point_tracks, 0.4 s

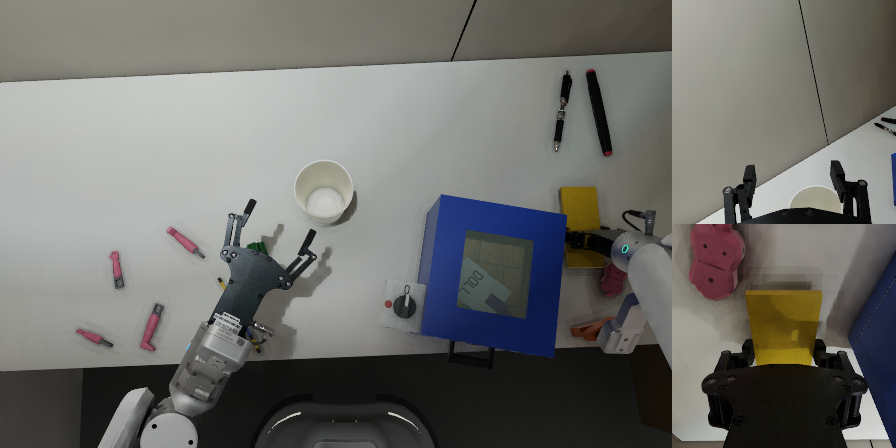R 396 15 838, 1 -16 99, -100 0 2, 56. L -68 2 624, 44 -89 12, 89 45 10, 70. Camera 866, -1 -19 -98
0: (626.4, 249.2, 0.720)
1: (610.6, 233.4, 0.838)
2: (562.4, 233.6, 0.839)
10: (231.2, 318.7, 0.610)
11: (312.6, 243.1, 0.629)
12: (243.8, 208.4, 0.620)

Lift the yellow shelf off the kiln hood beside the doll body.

0: (618.6, 256.4, 0.738)
1: (600.6, 235.7, 0.855)
2: (561.0, 236.2, 0.856)
